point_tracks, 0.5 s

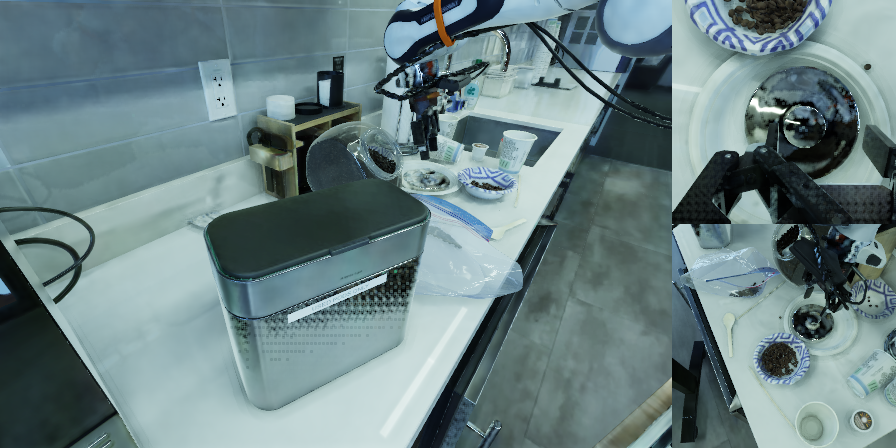R 247 -187 853, 24 89 40, -52 46 -72, 69. Camera 405, 2 -84 -55
0: (423.7, 106.3, 0.806)
1: (434.6, 148.3, 0.886)
2: (424.2, 158.5, 0.821)

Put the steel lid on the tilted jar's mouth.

0: (425.0, 106.2, 0.811)
1: (436.2, 148.0, 0.890)
2: (424.9, 158.1, 0.827)
